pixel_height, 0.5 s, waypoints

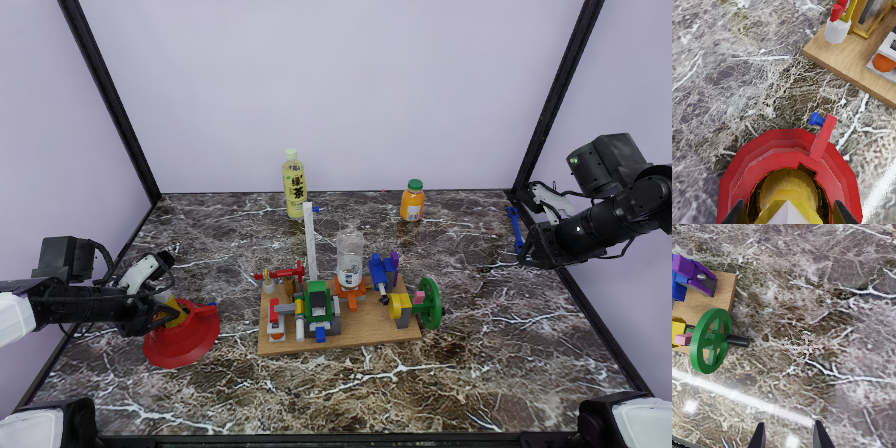R 324 430 408, -21 88 42, 96 10 28, 26. L -335 555 406, 50 71 50, 70 1 -71, 51. Camera 653, -1 65 76, 100 1 0

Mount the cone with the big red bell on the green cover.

R531257223500500500501 L167305101500499500465
